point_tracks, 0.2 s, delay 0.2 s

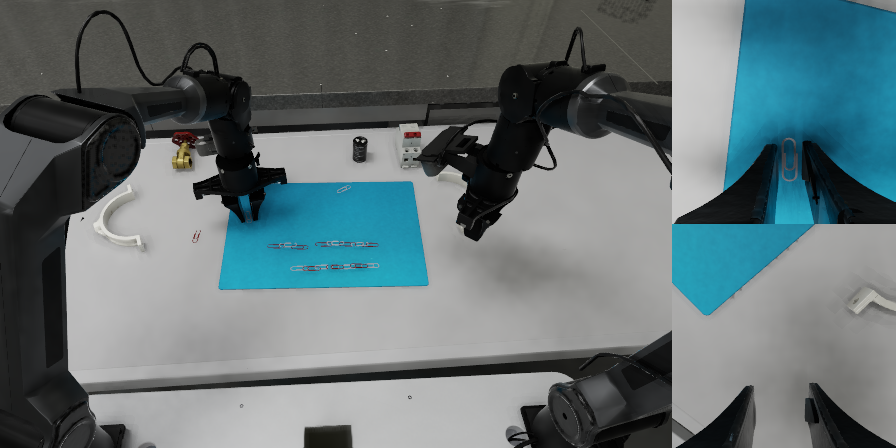R 202 1 648, 1 67 74, 63 -58 52, 26. L -150 -20 778, 1 64 77, 97 -19 14, 15. Camera 596, 0 -64 -76
0: (499.8, 159.8, 0.558)
1: (470.2, 234.6, 0.636)
2: (485.3, 215.7, 0.660)
10: (235.1, 159.7, 0.686)
11: (258.2, 210.2, 0.781)
12: (237.7, 214.0, 0.776)

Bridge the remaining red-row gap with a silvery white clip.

0: (499.7, 159.9, 0.559)
1: (470.0, 234.9, 0.636)
2: (485.3, 215.7, 0.660)
10: (234.6, 156.1, 0.680)
11: (253.3, 208.9, 0.773)
12: (241.4, 211.0, 0.770)
